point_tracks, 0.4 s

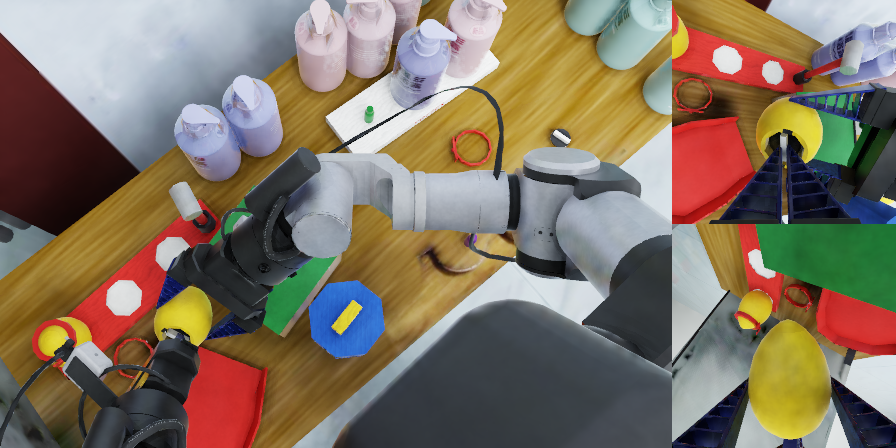R -205 128 943, -68 49 54, 72 60 35, 76. L -208 153 909, -6 -43 90, 56 -76 -33, 6. Camera 1135, 0 -20 -98
0: (238.4, 278.5, 0.878)
1: (156.6, 298.4, 0.926)
2: (212.6, 337.6, 0.960)
10: (161.4, 401.1, 0.800)
11: (181.5, 333.5, 0.904)
12: (171.8, 347.8, 0.913)

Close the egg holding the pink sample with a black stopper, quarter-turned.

0: (238.3, 278.6, 0.878)
1: (161.0, 301.6, 0.929)
2: (208.2, 334.7, 0.957)
10: (153.8, 397.7, 0.798)
11: (176.9, 333.8, 0.905)
12: (173.8, 346.3, 0.912)
